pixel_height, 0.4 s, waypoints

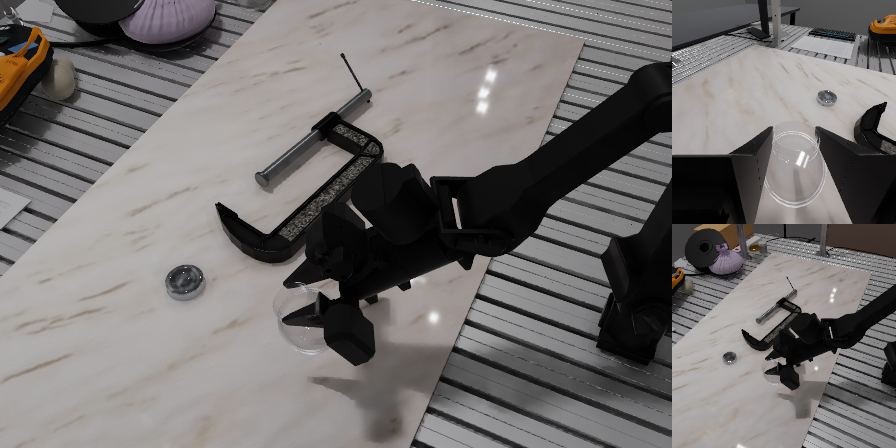R -72 635 452, -85 53 -3, -3 0 100, 42. Camera 737, -3 74 67, 100 4 0

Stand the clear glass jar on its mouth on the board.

R289304098500500484458
